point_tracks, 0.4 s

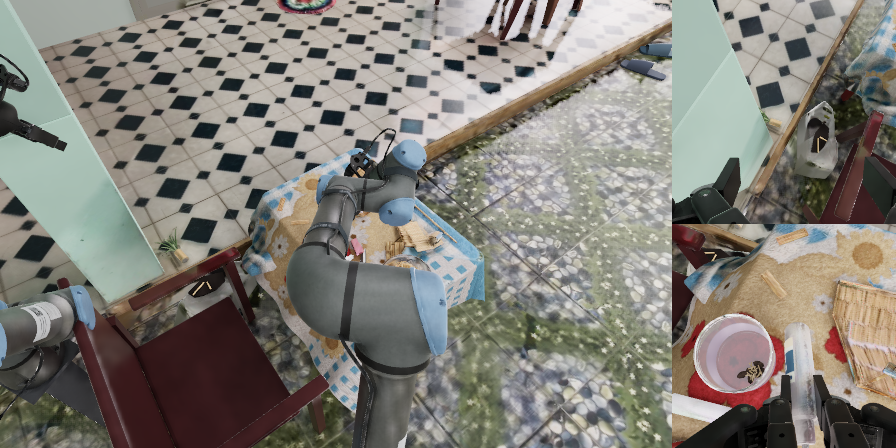R 48 -48 1239, -40 36 84, 51 -68 53, 19. L -670 -193 1009, 22 21 95, 90 33 -28, 88. Camera 1087, 0 -62 -78
0: (372.6, 189.5, 1.138)
1: (349.5, 211.8, 1.228)
2: (356.0, 202.9, 1.249)
10: (1.8, 119.5, 0.895)
11: (67.5, 148.4, 0.994)
12: (34.9, 135.7, 1.024)

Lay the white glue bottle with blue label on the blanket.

0: (393.7, 212.3, 1.217)
1: (363.4, 220.7, 1.303)
2: (366.5, 216.3, 1.314)
